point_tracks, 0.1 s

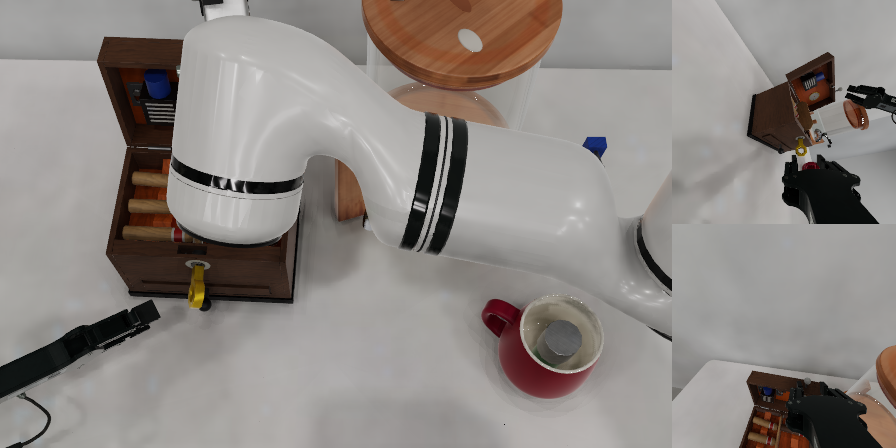R -72 -150 625, -9 -35 93, 99 -11 6, 35. L -182 89 693, 78 -37 50, 40 -32 -86, 40. Camera 768, 0 -44 -90
0: (245.4, 64.7, 0.513)
1: (214.8, 45.8, 0.623)
2: (281.5, 39.5, 0.627)
10: (5.3, 383.1, 0.632)
11: (142.9, 314.1, 0.667)
12: (131.2, 327.6, 0.719)

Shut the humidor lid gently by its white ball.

0: (246.6, 60.7, 0.530)
1: (216.3, 43.1, 0.640)
2: (281.5, 37.0, 0.644)
10: (5.4, 383.3, 0.632)
11: (142.9, 314.2, 0.667)
12: (131.3, 327.7, 0.718)
